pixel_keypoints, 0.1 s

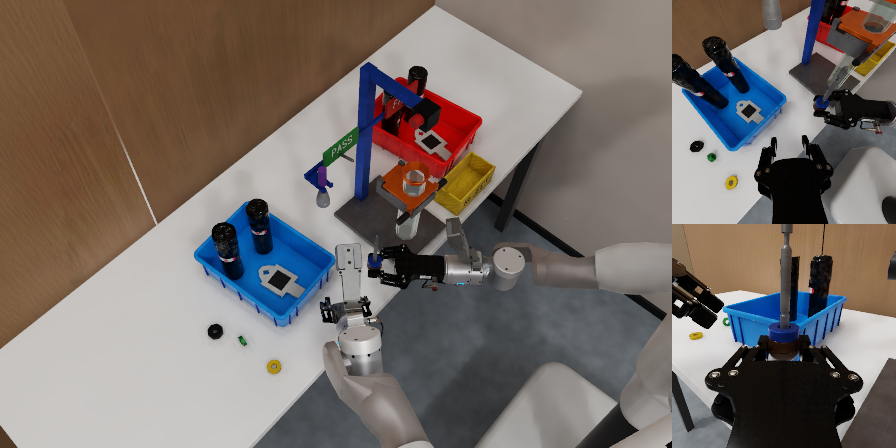R 75 82 1264, -100 -3 3, 4 -84 55, 30. L 13 144 1200, -10 -21 97, 99 -12 8, 48. Camera 1183, 0 -55 -84

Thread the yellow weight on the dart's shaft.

R598565500537568506538556494 L499670498510631499472640498
